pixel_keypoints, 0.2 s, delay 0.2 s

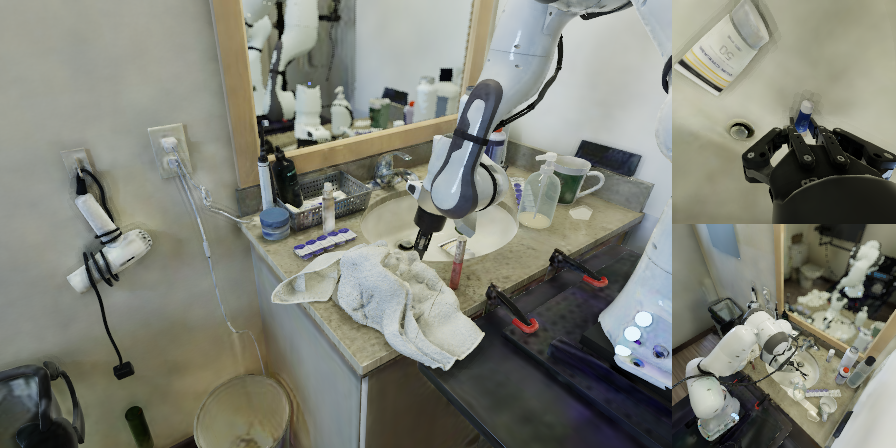R 207 97 1030, -16 83 54, -35 46 -82, 29. Camera 503, -1 -86 -51

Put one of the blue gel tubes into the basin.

R592501508582545517577567502
